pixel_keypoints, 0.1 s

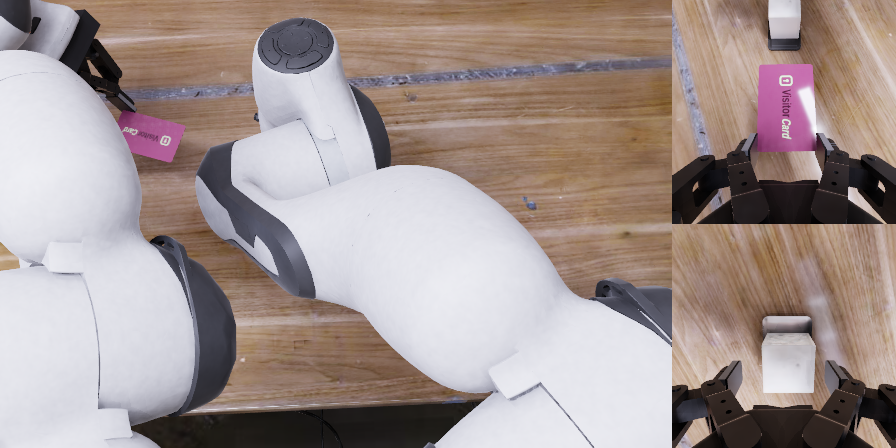R -38 -43 1004, 0 36 93, -28 89 -35, 74. L -278 -124 976, 44 45 77, -29 89 -35, 50. Camera 1006, 0 -36 -93

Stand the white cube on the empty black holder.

R486372471497393474477485474 L210266500271383502290323498
